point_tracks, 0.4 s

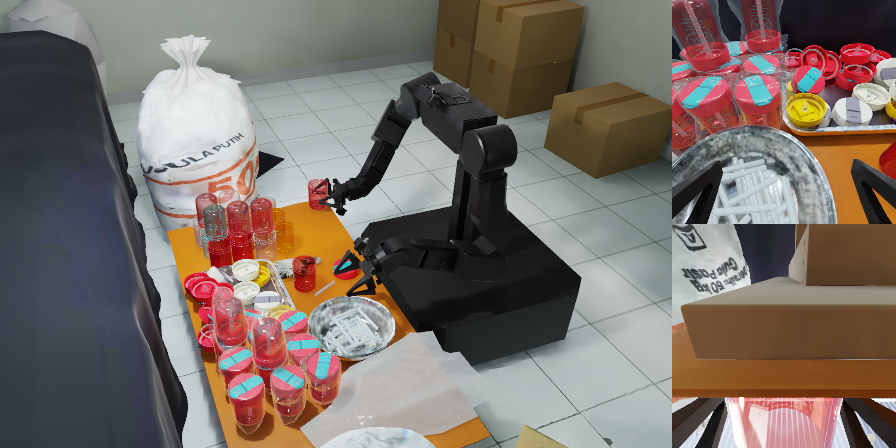R -66 -102 2308, -94 22 -27, 35 53 -77, 80. L 22 161 1725, -86 50 -5, -34 -51 79, 99. Camera 1268, 0 -83 -56
0: (348.4, 189.8, 2.341)
1: (314.0, 189.9, 2.346)
2: (322.8, 203.2, 2.269)
10: (381.0, 260.1, 1.731)
11: (336.4, 269.8, 1.772)
12: (351.6, 294.9, 1.678)

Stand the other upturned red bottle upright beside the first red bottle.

0: (348.9, 171.6, 2.295)
1: (313.4, 172.1, 2.306)
2: (323.4, 184.5, 2.217)
